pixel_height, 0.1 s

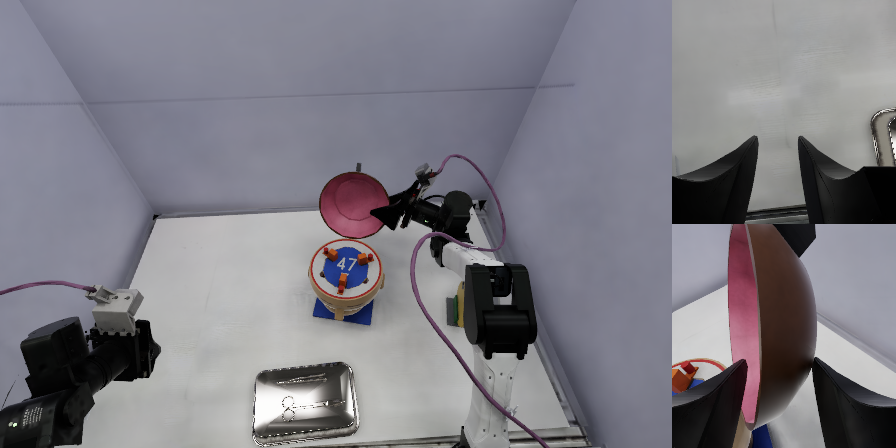R 103 649 613, -86 -9 51, 48 24 85, 54. L -387 660 248, 4 64 77, 100 1 -5, 35. Camera 878, -2 76 65, 100 2 0

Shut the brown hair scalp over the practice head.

R377209254535490483501 L147348218500500500501
